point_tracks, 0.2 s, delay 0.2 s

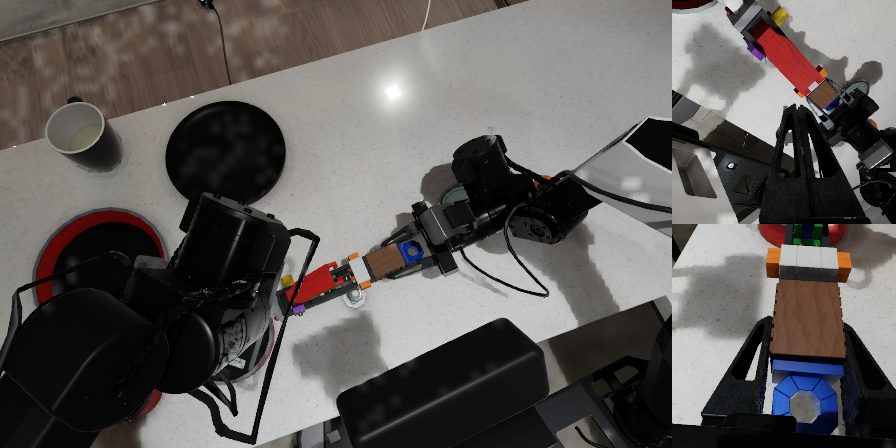R 77 52 653, -87 45 20, -38 -87 31, 36. L -73 76 480, 14 0 99, 29 -96 -5, 0. Camera 718, 0 -32 -95
0: (469.0, 222.8, 0.629)
1: (398.5, 278.8, 0.644)
2: (382.1, 243.1, 0.661)
10: (222.0, 321.6, 0.361)
11: (268.8, 287.8, 0.480)
12: (263.3, 306.0, 0.480)

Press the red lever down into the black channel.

0: (468.9, 222.8, 0.628)
1: (393.1, 267.1, 0.649)
2: (387.3, 254.4, 0.656)
10: (248.3, 319.3, 0.371)
11: (287.7, 285.9, 0.490)
12: (277.3, 301.2, 0.491)
